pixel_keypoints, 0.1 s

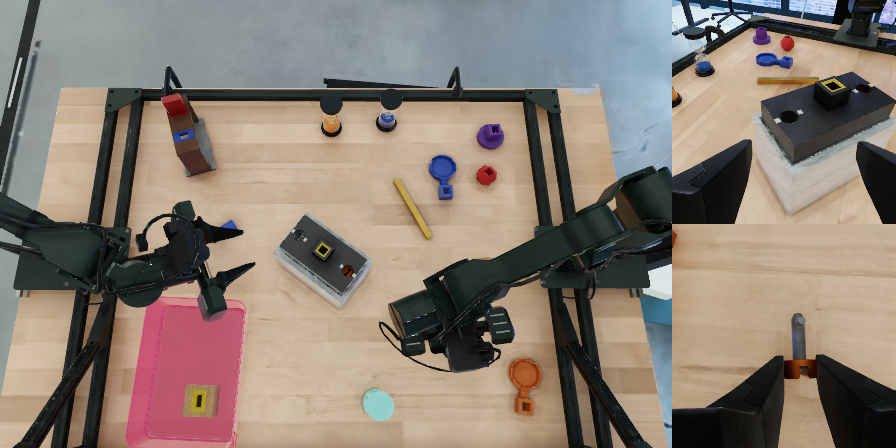R 210 229 857, 14 68 72, -99 15 5, 16. L -154 43 777, 84 -21 49, 39 88 -29, 55. Camera 932, -1 -31 -95

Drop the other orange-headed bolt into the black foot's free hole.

R617634498619689498608691497 L333567500415572499398507501
